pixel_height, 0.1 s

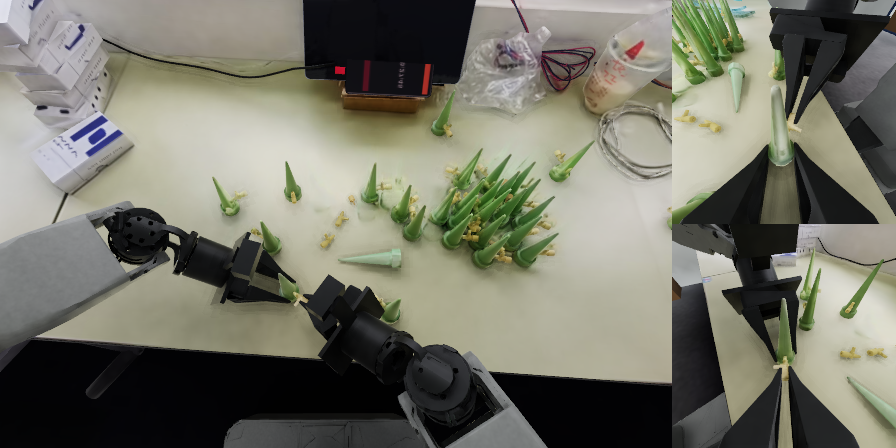R -37 496 107, -72 47 51, 58 0 81, 8. L -76 515 132, 84 50 -21, -24 1 -97, 28. Camera 530, 0 91 43, 100 0 0

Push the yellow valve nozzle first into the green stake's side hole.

R308302036501500501492 L285290015500500500472
